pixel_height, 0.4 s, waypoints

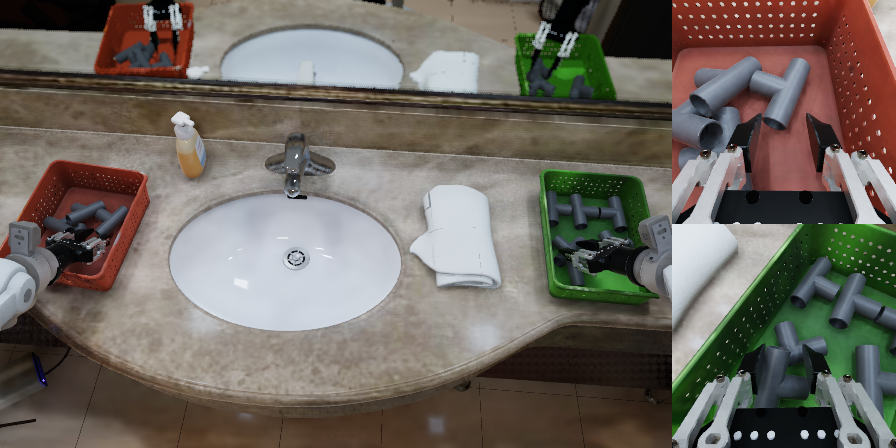R 460 961 587, -28 72 64, 91 -1 41, 41. L -474 974 628, 17 61 77, 98 -1 -21, 43. Camera 1001, 0 83 56, 100 0 0

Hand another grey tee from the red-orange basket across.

R576248053499500500504 L103230016500499500457
